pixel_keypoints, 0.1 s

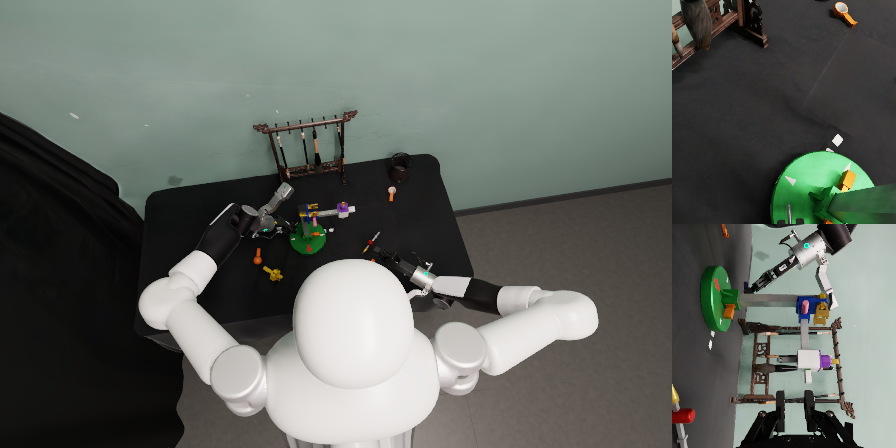R 140 94 1181, -84 -49 24, -1 -42 -91, 18. L -163 7 1328, 50 6 86, 68 59 -44, 9. Camera 1267, -2 -43 -90

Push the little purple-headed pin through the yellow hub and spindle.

R574583499542558499543553500 L434522481459523478457520476
